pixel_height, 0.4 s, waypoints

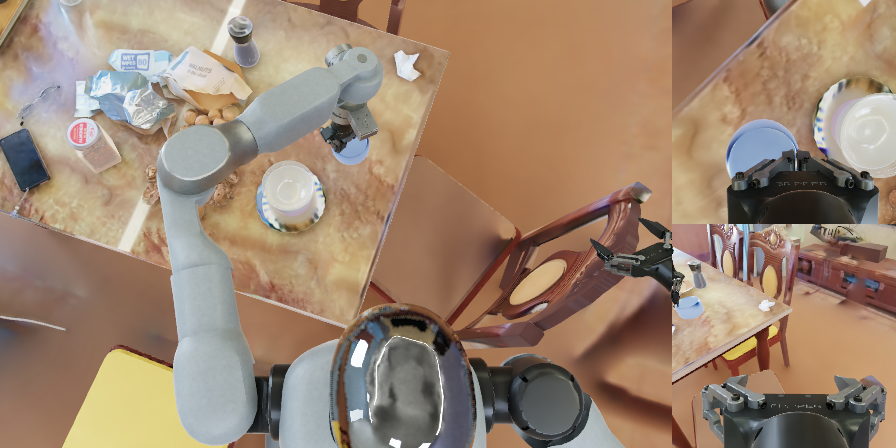R 521 1037 325, -31 58 76, 92 -1 39, 102. L -1 1205 563, -9 100 -4, -88 -10 -46, 4. Camera 1337, 0 95 31, 100 0 0

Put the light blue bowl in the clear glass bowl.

L279176170497500504496
